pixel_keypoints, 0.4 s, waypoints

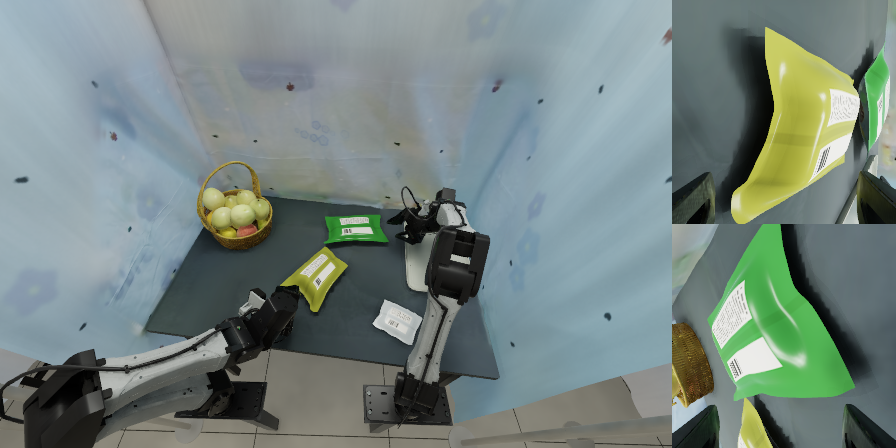R 203 14 925, -66 11 74, 52 78 35, 61. L -125 215 764, 21 -17 96, 24 -94 -22, 71. Camera 799, 0 -65 -76

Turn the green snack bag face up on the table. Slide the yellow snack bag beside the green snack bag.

R586501542550493528558515531 L448651526465590507463626521
